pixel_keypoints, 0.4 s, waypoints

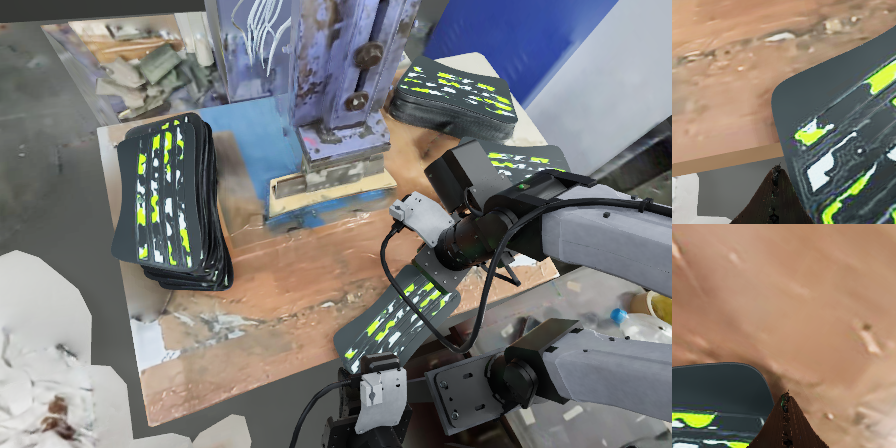R 139 63 614, -21 32 92, 66 -65 37, 0. L 9 205 535, -33 -45 83, 94 -3 35, 0. Camera 574, 14 -41 -90

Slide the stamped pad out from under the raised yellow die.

R638507492591551492599538492 L529868480505738482488741478
